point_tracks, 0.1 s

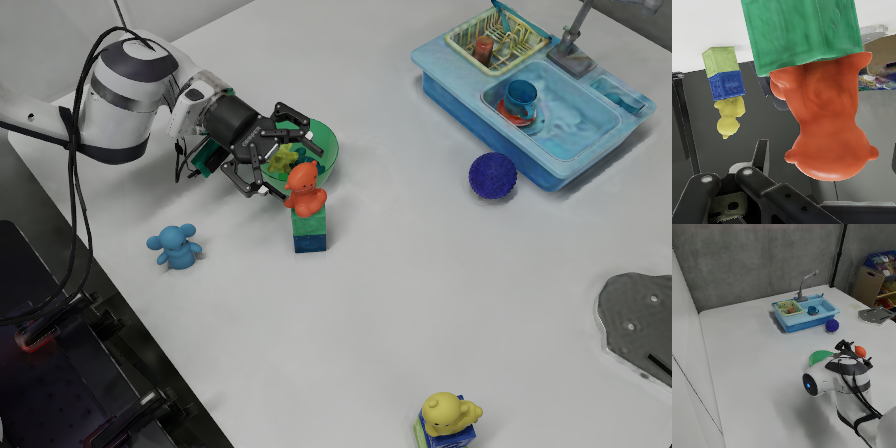R -47 -69 828, 79 60 -11, 61 -76 23, 88. Camera 826, 0 -55 -84
0: (242.7, 131.1, 0.842)
1: (281.9, 204.7, 0.816)
2: (326.6, 151.4, 0.841)

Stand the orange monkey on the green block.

0: (243.5, 130.6, 0.841)
1: (283.0, 204.1, 0.815)
2: (327.6, 150.6, 0.840)
